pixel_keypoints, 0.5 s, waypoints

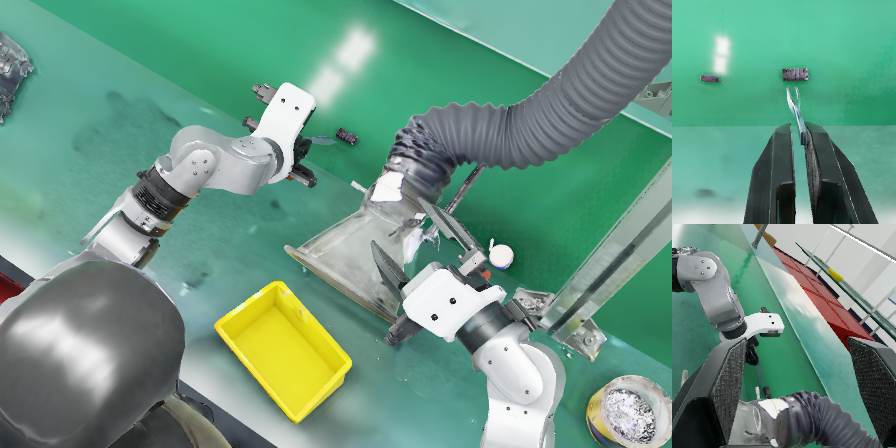R 61 5 685, -57 -73 37, 69 -67 -27, 56. L -41 -112 992, 39 -26 88, 84 49 -23, 5. Camera 964, 0 -43 -90

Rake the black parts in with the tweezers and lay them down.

R647660500537546499592469501 L442384506489367506476357505
